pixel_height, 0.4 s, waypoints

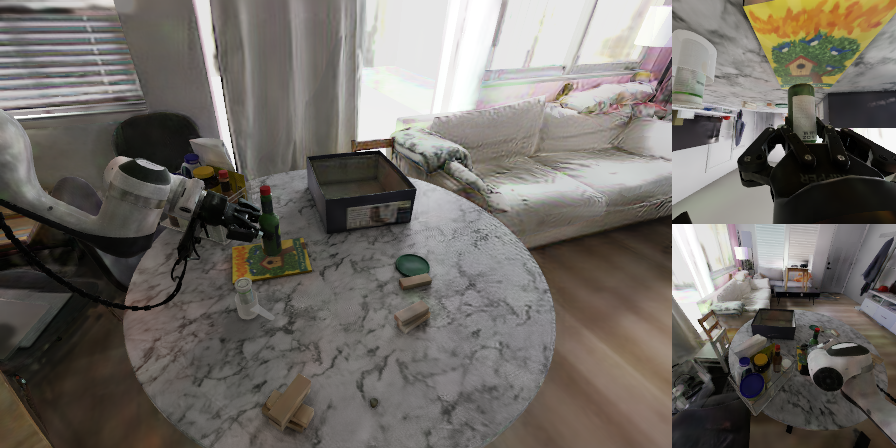R -154 465 639, 87 48 7, -8 0 100, 47. Camera 573, 0 57 82, 100 -1 0

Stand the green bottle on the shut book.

R269232106499501502460
